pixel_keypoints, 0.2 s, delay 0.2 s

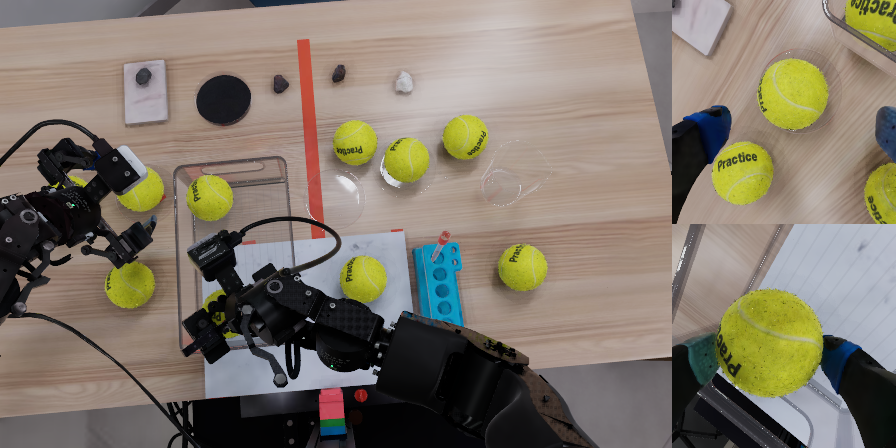R -142 117 744, -42 18 89, 74 -50 45, 62. L -278 -41 747, 22 -27 94, 62 78 7, 92. Camera 816, 0 -22 -97

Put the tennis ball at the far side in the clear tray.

R415638515368666516410623508 L228487499316498499262404499
